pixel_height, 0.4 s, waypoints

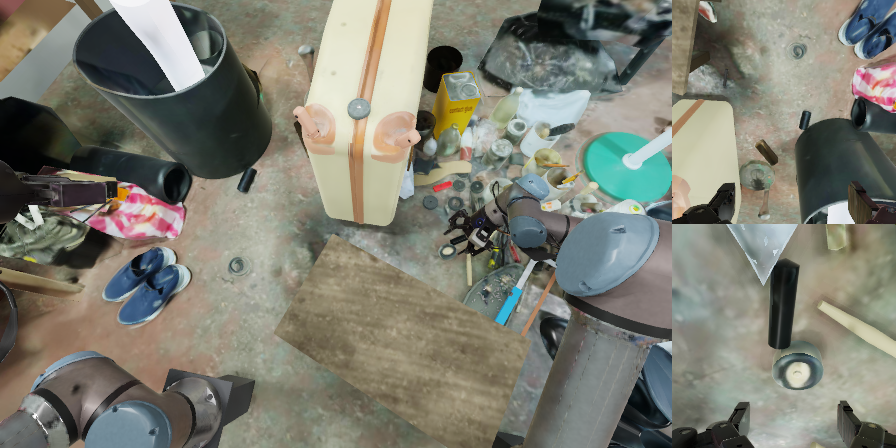R 298 1046 292, -48 84 -24, 44 0 -90, 72. L -401 399 212, 8 88 48, -99 0 16, 87. Camera 1129, -8 94 33, 100 8 0

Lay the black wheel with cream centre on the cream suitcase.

R448251022500483500500
